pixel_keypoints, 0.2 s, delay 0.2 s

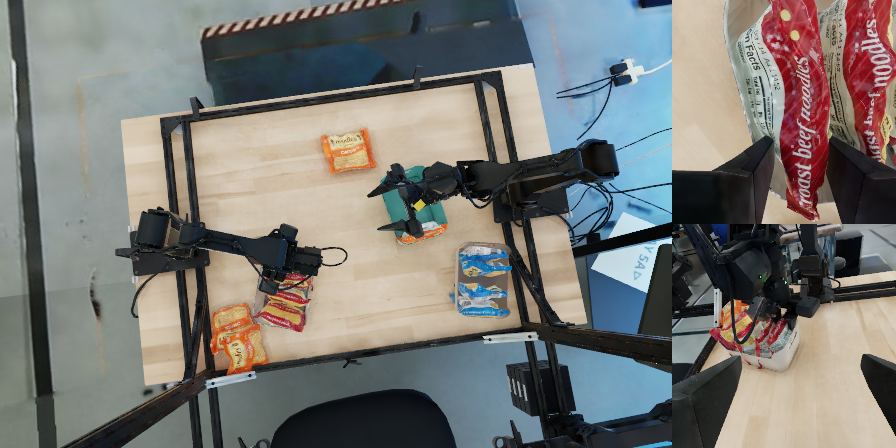R 98 -29 1214, -88 34 32, -24 -92 32, 79. L -147 98 1364, -4 15 99, -31 94 -16, 29. Camera 1448, 0 -15 -99

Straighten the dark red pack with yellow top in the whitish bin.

R589454500547513499536452501 L441549502443560504445549500
